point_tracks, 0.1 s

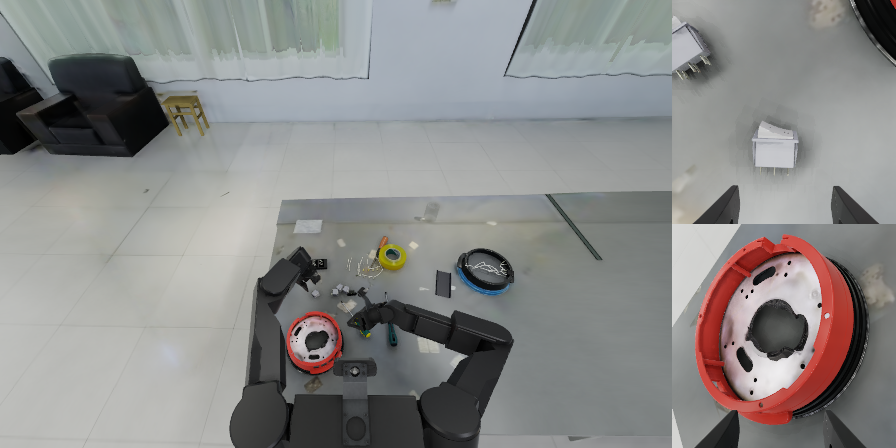R 63 366 1024, -76 41 51, 53 -7 85, 42. L -117 284 1242, 30 82 49, -65 56 -52, 46. Camera 1158, -2 -69 -72
0: (379.7, 313.8, 0.963)
1: (348.8, 324.4, 0.998)
2: (356.7, 318.3, 1.050)
10: (300.7, 266.6, 1.183)
11: (305.3, 291.0, 1.225)
12: (315.3, 281.3, 1.259)

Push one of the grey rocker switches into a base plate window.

0: (379.6, 313.8, 0.963)
1: (348.8, 324.5, 0.998)
2: (356.7, 318.3, 1.050)
10: (301.7, 266.3, 1.193)
11: (305.9, 290.5, 1.236)
12: (316.0, 280.8, 1.270)
